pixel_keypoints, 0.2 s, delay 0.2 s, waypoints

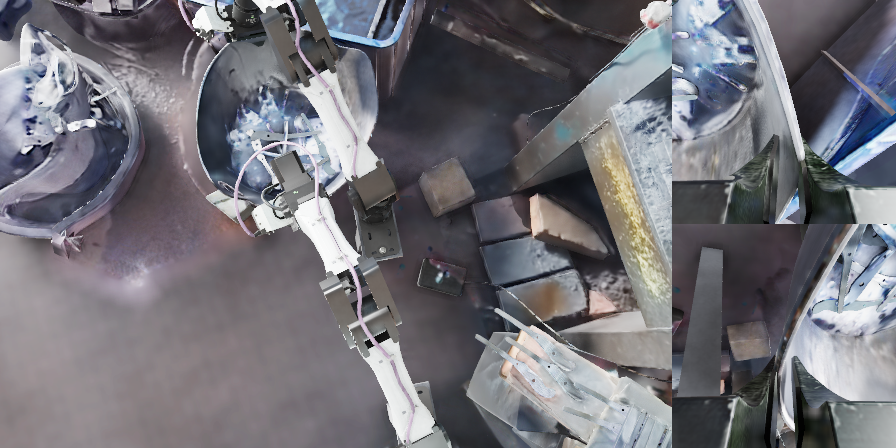R -41 -56 1252, -7 0 100, -42 -91 -3, 10. L -185 -428 1298, -24 32 92, -38 -90 22, 13. Camera 1571, 0 -19 -98

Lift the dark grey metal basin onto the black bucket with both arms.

R484452494485462495481450495 L421167494410216490413227492
